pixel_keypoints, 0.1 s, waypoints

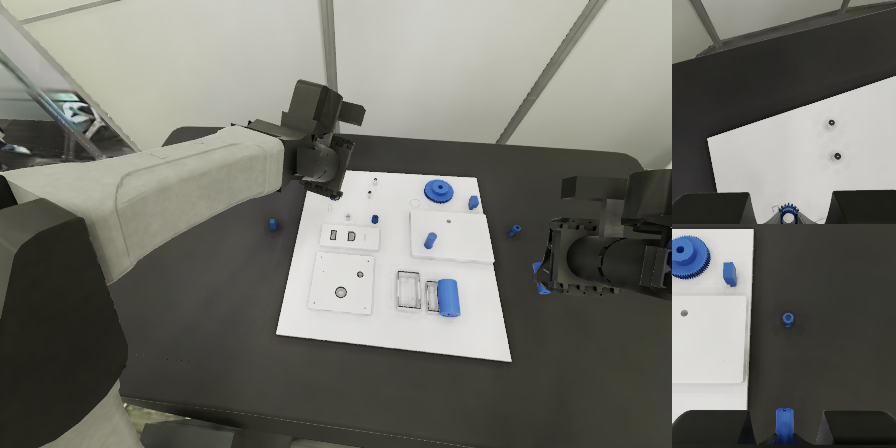R 331 88 450, 11 0 99, 99 8 -11, 11. L -6 -67 564, 31 -10 95, 91 33 -26, 12. Camera 512, -4 -53 -84

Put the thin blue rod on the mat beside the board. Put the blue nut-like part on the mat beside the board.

R762622562697595544710597547 L433451483467450494457447486
